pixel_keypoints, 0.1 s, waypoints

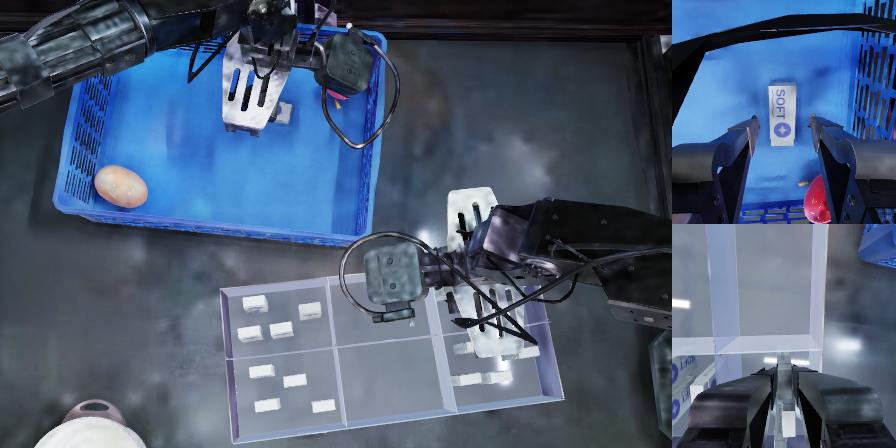R 118 66 675, -17 25 95, -12 -97 23, 8. L -85 -144 747, -2 23 97, 18 -96 23, 38. Camera 729, 4 -24 -97

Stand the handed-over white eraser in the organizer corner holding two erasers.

R661565508616612508613584505 L415249529430288525419361523
